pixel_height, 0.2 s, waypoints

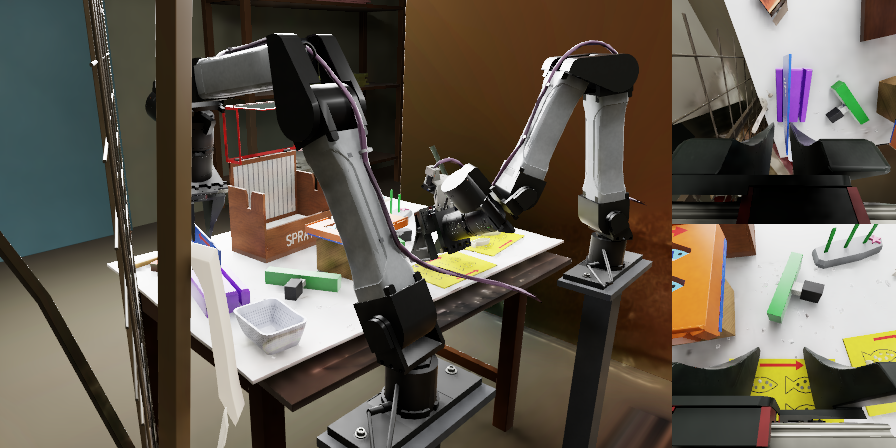R 182 408 1076, -60 43 68, 75 0 66, 69. L -230 293 878, -16 94 29, 88 0 48, 23. Camera 427, 0 31 95, 100 1 0

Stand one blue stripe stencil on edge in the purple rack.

R428258006500499495501 L199229137500500500501
